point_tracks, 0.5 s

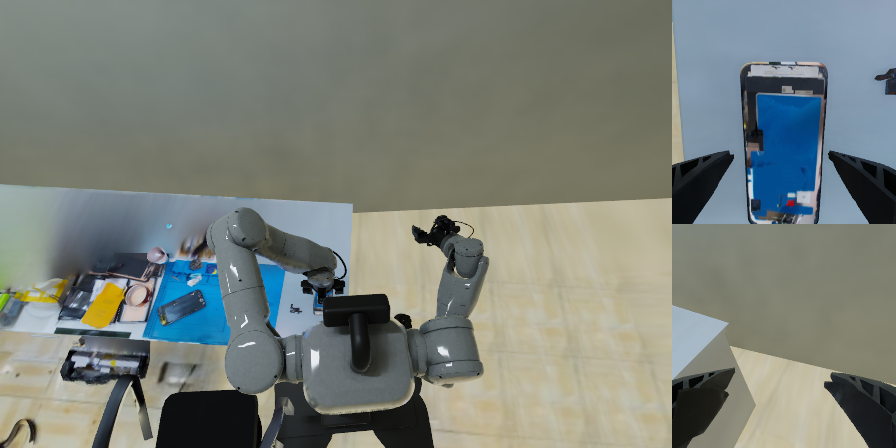R 312 6 1252, -28 -39 88, 95 -26 19, 79. L -43 247 1297, 0 49 87, -100 -1 1, 79. Camera 1276, 0 -49 -87
0: (444.3, 240.4, 1.147)
1: (412.8, 229.3, 1.243)
2: (438.4, 222.0, 1.262)
10: (322.8, 280.9, 1.192)
11: (310.3, 292.4, 1.297)
12: (337.7, 292.7, 1.297)

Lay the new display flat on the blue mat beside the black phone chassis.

10: (322.5, 281.6, 1.203)
11: (310.0, 292.9, 1.308)
12: (337.1, 293.1, 1.308)
